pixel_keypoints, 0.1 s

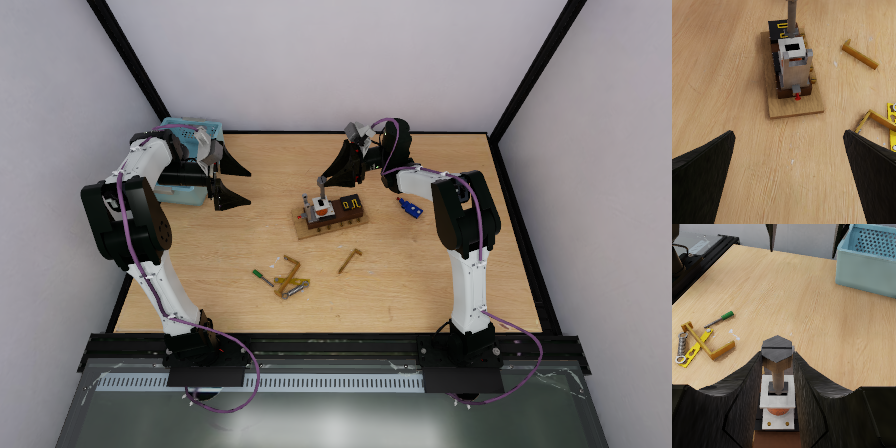R -23 -119 824, -96 24 -15, -29 -82 50, 24. L -230 -98 814, 96 1 28, 14 85 -51, 89. Camera 849, 0 -50 -86

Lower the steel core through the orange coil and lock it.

R531420505490441510487429501 L361440500411469500411419500
